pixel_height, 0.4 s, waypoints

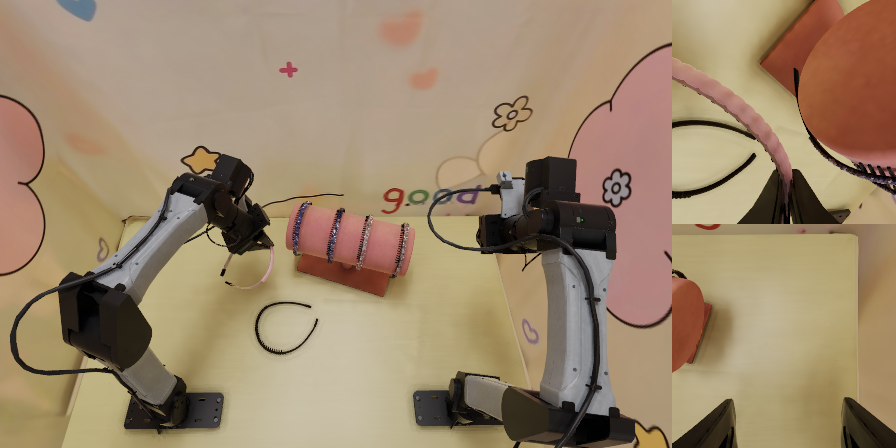R 311 603 363, 1 89 46, 100 -2 2, 52. L -143 731 417, 44 89 8, 77 -42 48, 5. Camera 912, 1 84 54, 100 -2 0

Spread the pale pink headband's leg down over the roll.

R475245310501503501491 L281235252509504478495
